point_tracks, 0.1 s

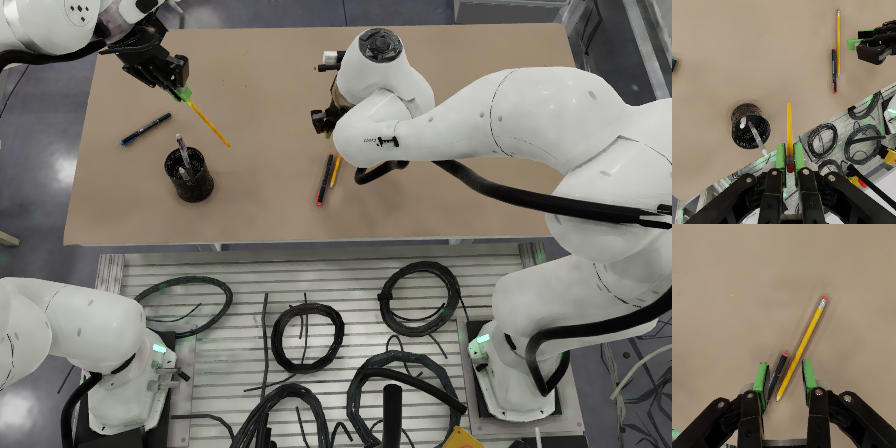R 3 -200 1148, -20 23 95, 96 -13 23, 31. L -276 -233 950, 33 43 84, 90 14 -42, 6. Camera 1049, 1 -42 -91
0: (349.4, 106.6, 1.034)
1: (325.7, 132.2, 1.142)
2: (348.5, 130.1, 1.154)
10: (137.9, 45.4, 0.849)
11: (186.9, 93.6, 0.944)
12: (175.4, 93.1, 0.955)

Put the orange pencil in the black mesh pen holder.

0: (346.6, 105.6, 1.045)
1: (327.3, 132.6, 1.156)
2: (350.6, 132.7, 1.163)
10: (124.5, 53.8, 0.835)
11: (171.1, 101.2, 0.936)
12: (161.9, 100.3, 0.943)
